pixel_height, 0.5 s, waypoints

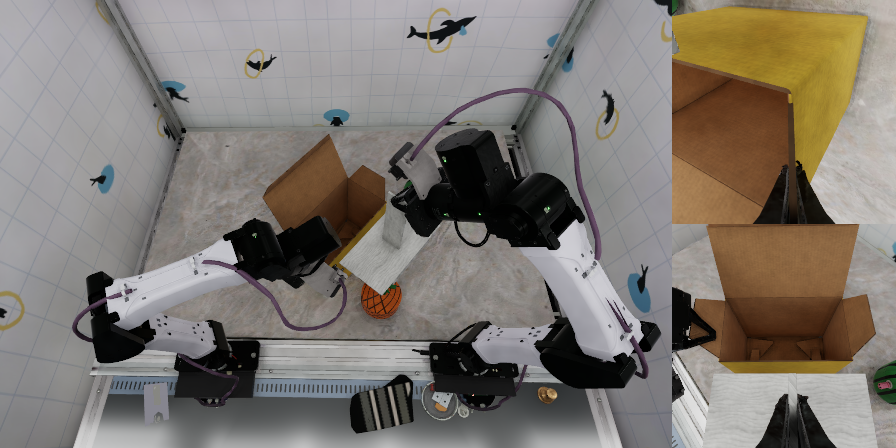R 93 548 361, -56 68 47, 65 1 76, 4. L -81 720 338, 15 87 47, -56 47 -69, 2. Camera 946, -3 87 50, 100 3 0

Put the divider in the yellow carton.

R364177403500500499496 L309256226500500500498
